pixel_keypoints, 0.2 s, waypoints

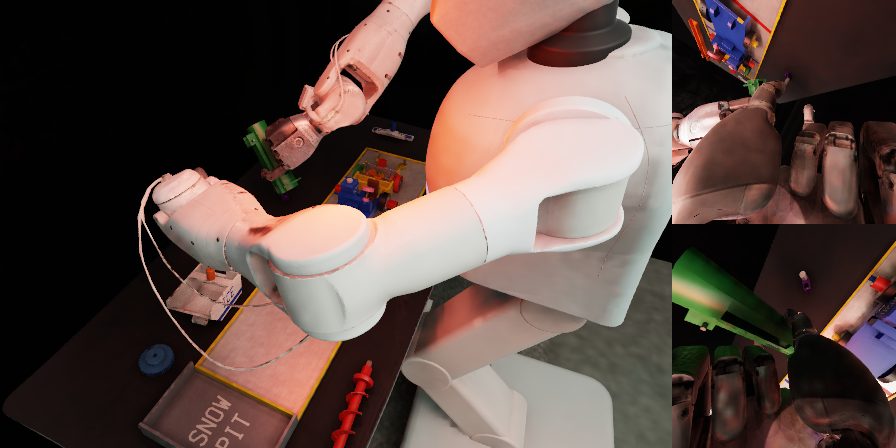R -134 -137 1005, -53 10 85, 73 -46 51, 47, tips -58 -64 199, -56 -124 200, -28 -77 96, -8 -81 90, 9 -89 81. L -223 -38 916, 28 36 89, -82 -39 41, 42, tips -56 67 197, -54 119 197, -29 79 95, -10 81 92, 9 87 82. Camera 765, 0 -73 -68

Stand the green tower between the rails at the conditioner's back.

R465389500437411512444406488m500500500 L357403481377438487405458479t497494501i497507501r500500500l500500500
